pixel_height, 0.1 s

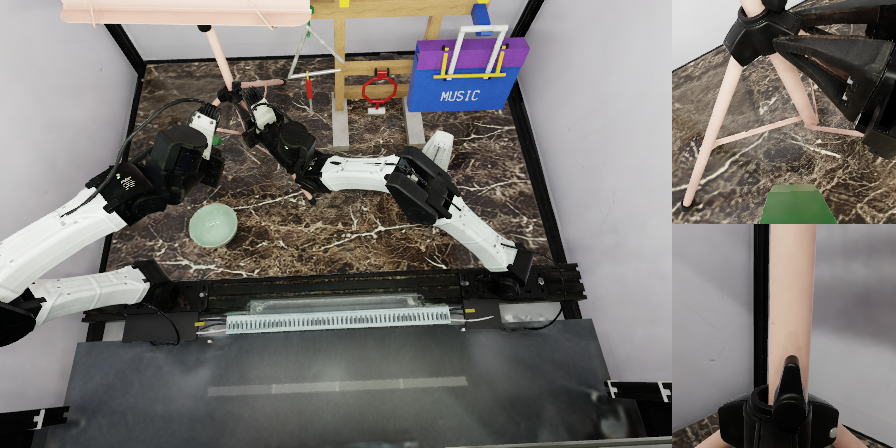R -220 657 572, -66 -21 72, 74 -2 67, 19. L -264 645 444, 9 56 82, 91 29 -29, 24. Camera 878, -1 92 38, 100 1 0

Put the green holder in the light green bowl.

R243110191496501492481 L208166206473495486476
